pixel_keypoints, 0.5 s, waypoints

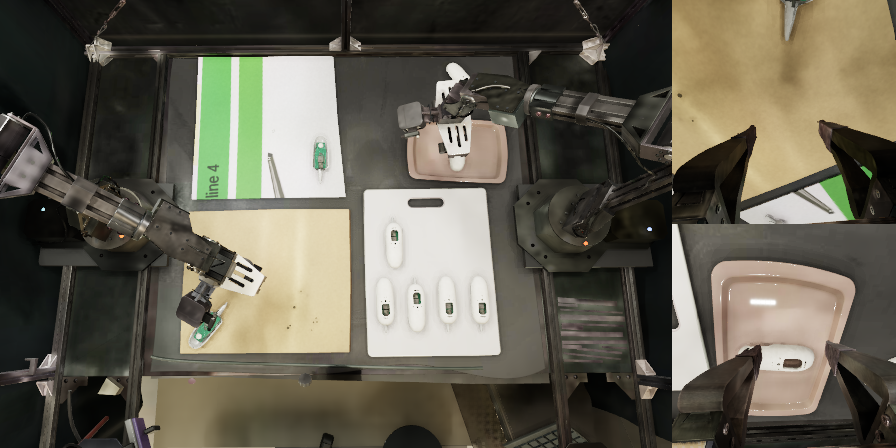R 228 -190 984, -5 16 99, -10 -98 16, 56. L -195 95 915, 1 23 97, -90 -43 11, 56. Camera 986, 0 -22 -98

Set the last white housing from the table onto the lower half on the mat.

R653238537617293534644258532 L346649478351631483382669480
